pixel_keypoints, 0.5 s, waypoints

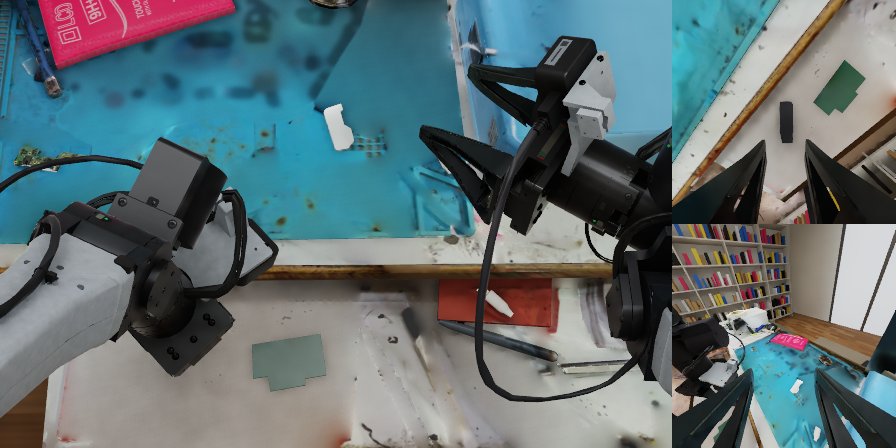R 92 -85 731, -82 -50 28, 57 -72 39, 64. L -132 85 869, 8 26 96, 69 69 -24, 42. Camera 858, 3 -35 -94

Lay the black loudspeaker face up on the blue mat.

R769447500596386501651276498 L319620512372697511327622510
